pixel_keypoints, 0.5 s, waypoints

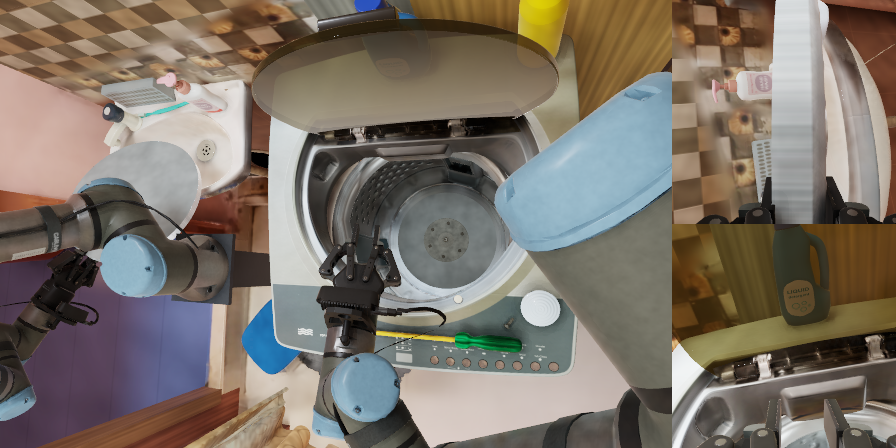R 53 15 757, 17 -88 45, 97 8 -22, 32. L -621 62 1122, 50 -81 31, 19 44 88, 31. Camera 856, -36 -11 -93

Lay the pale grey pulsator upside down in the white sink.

R520612500516511500545515500 L294575585309512548304510573
